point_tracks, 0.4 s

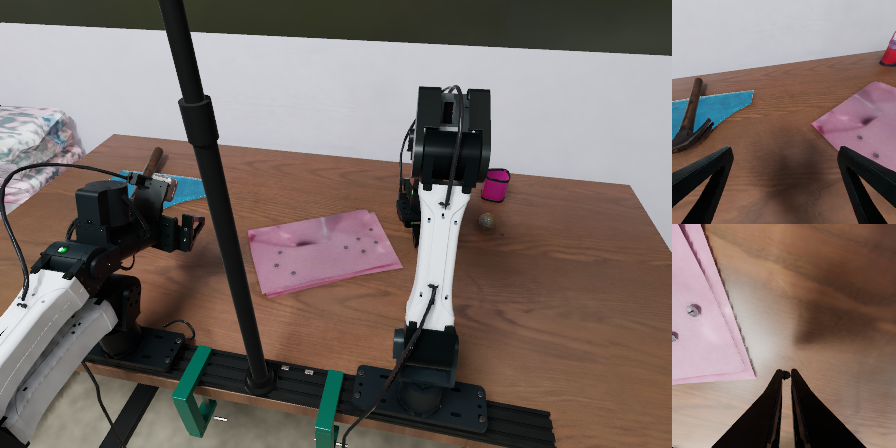R 179 36 926, -3 80 60, 100 -4 9, 9. L -307 -16 821, 27 -30 92, 95 26 -20, 91. Camera 655, 0 -78 -63
0: (425.8, 194.6, 0.853)
1: (410.9, 240.7, 0.925)
2: (423.8, 240.1, 0.927)
10: (134.7, 235.3, 0.711)
11: (203.6, 222.9, 0.810)
12: (154.0, 208.4, 0.832)

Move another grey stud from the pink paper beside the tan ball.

0: (492.5, 180.2, 0.882)
1: (474.9, 225.6, 0.955)
2: (486.0, 224.3, 0.958)
